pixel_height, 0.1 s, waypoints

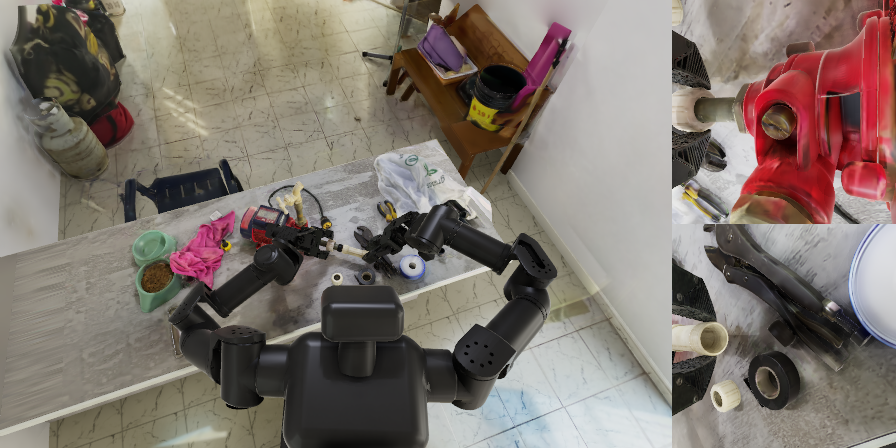R 82 1164 589, -59 81 3, -29 -17 -94, 31. L -32 1170 627, 46 83 32, 26 -47 84, 38. Camera 1228, -1 85 52, 100 1 0

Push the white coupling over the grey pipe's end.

R362254065500500501469 L331245059500500500462
